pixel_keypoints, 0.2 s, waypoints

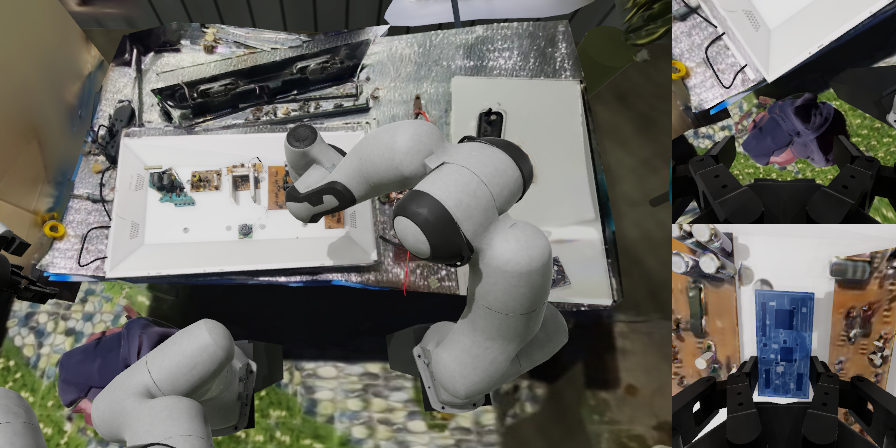R -79 -82 1127, -2 33 94, 100 -5 4, 45. L -593 115 745, -3 29 96, 87 48 -12, 85. Camera 1059, 0 -32 -95

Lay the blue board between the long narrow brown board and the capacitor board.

R471432500461460500486458500 L151571500
